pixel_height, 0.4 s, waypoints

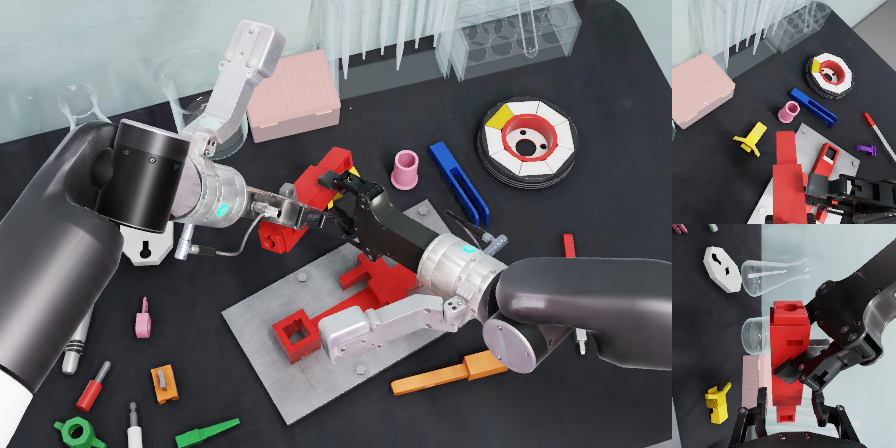R 1 913 468, -70 32 63, -11 -93 35, 42. L -44 910 456, 44 84 31, 85 -28 -44, 30. Camera 1089, 0 90 44, 100 0 0

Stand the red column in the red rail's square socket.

R319191163499501498499 L293211178500500500470
